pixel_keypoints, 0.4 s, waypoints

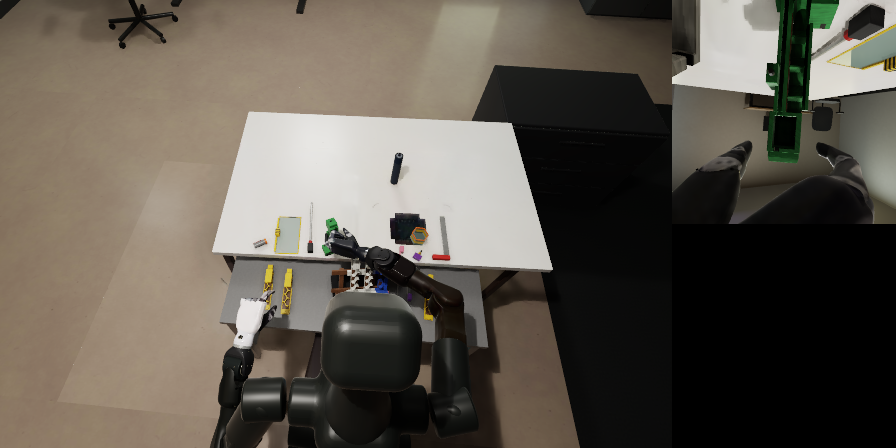R -2 31 1302, -27 -58 77, -95 30 -11, 56, tips -9 75 175, -10 146 187, -17 88 124, -37 96 123, -56 103 119. L -198 242 1165, 48 -31 82, -6 -94 -32, 44, tips -11 89 166, -12 156 169, 6 108 114, 22 106 114, 43 109 112. Camera 1281, 1 -53 -85

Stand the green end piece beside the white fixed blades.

R508539506510502506487513505t500500500i500500500 L413643500437598499439628501t500500500i500500500
